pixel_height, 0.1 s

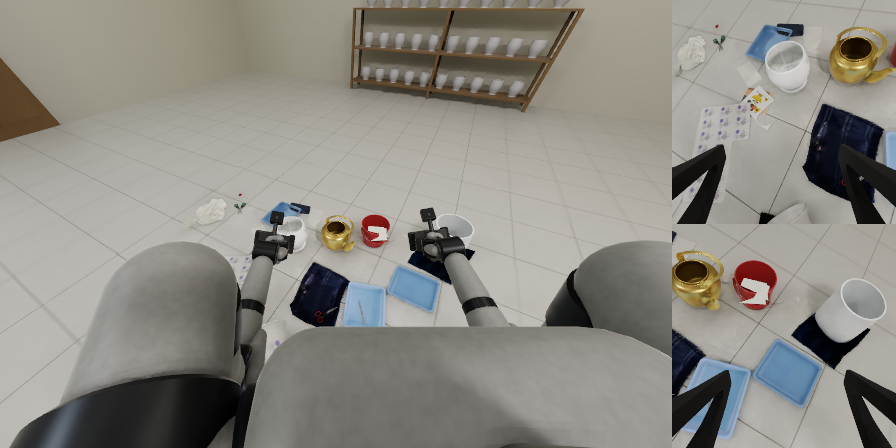R 331 619 529, 11 66 74, 98 -20 4, 89. L -227 627 524, -14 66 74, 98 21 -1, 89. Base. Camera 1211, 0 72 69, 100 0 0

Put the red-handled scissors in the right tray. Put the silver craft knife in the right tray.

R424238587499500500460 L277240580500501501473 B500500500
